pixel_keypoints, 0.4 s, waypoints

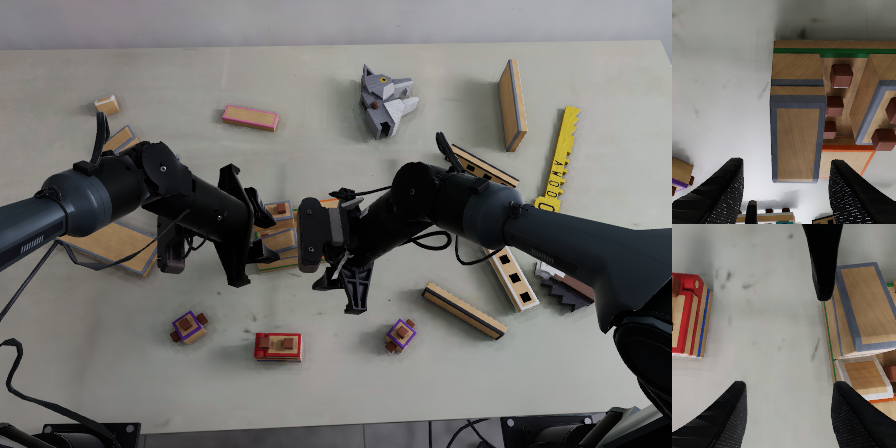R -19 58 661, -52 41 75, -7 -89 44, 45. L -97 21 673, 47 31 83, -16 -89 43, 49. Camera 717, 2 -44 -90

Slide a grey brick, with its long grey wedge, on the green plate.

R537512500487595502485533499 L399491574448501561454560566
